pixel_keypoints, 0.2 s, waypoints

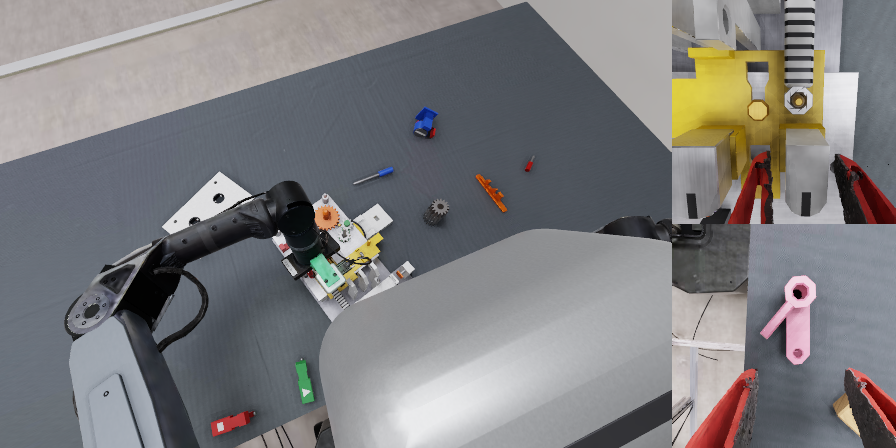R 415 142 709, -23 48 85, -47 -82 33, 44. L -39 99 702, 15 55 82, -80 55 -22, 31. Camera 773, 0 -38 -93

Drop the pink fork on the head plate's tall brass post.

R732571514694616515679583510 L470527500471580499493556501
